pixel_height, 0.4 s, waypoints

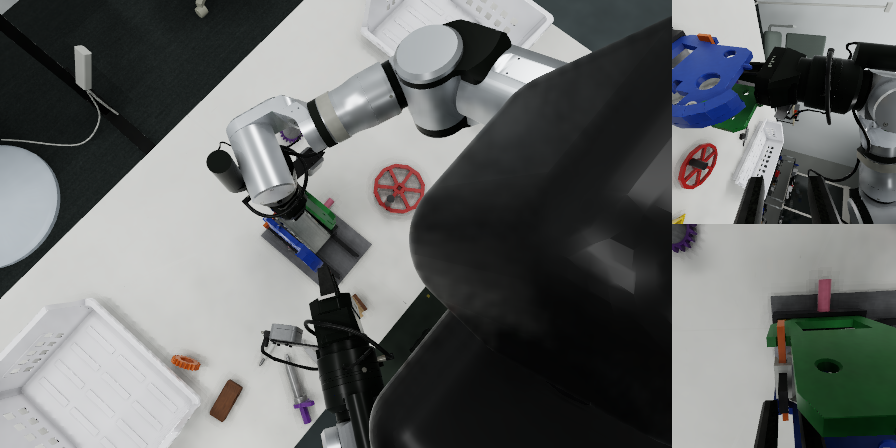R -115 783 200, 0 100 0, 76 0 -65, 17. L -11 643 35, -22 28 93, -19 -95 24, 33. Camera 932, 0 98 19, 100 0 0

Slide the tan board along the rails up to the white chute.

R277195188501500501499 L329279289500500500501
